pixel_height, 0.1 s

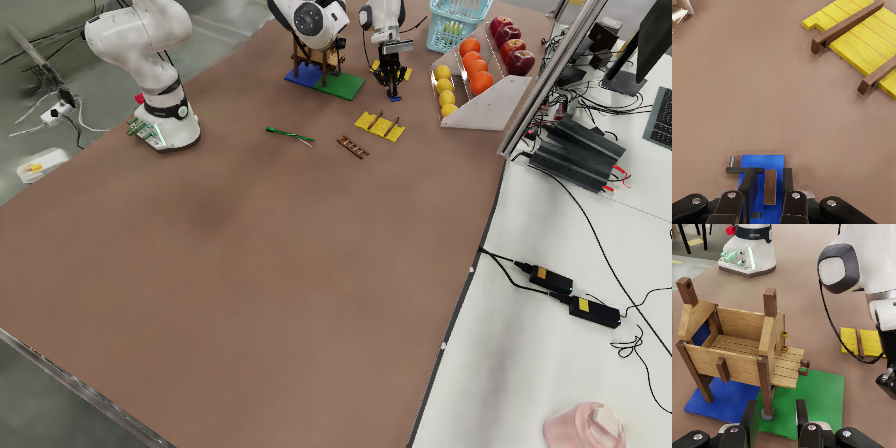R 12 629 1151, 14 60 79, 99 -2 -16, 30. L 273 841 1228, 20 82 -54, -94 2 -33, 23. Camera 862, 5 82 58, 100 -6 0

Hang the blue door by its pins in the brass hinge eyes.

R327046233 L392092022500500501477
